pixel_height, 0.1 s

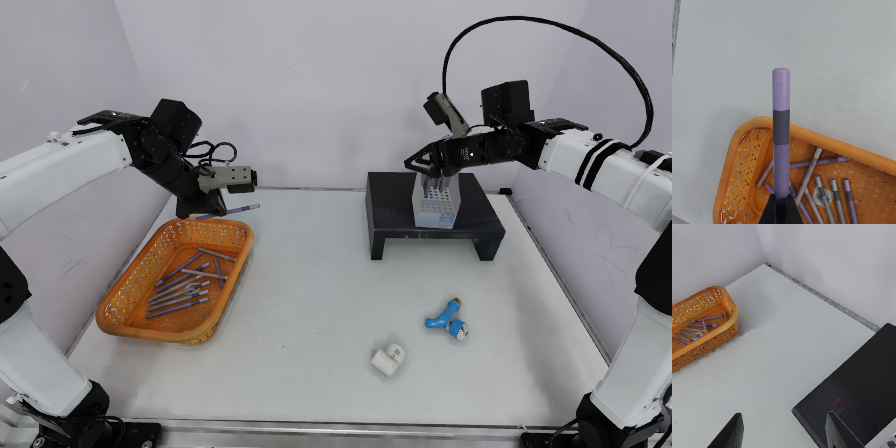R 167 358 607, -76 46 46, 60 20 78, 47. L -231 440 539, 32 88 35, 16 32 -93, 7. Camera 668, 1 66 75, 100 -1 0

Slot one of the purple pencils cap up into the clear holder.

R394173316491497510501 L262198249516472469493
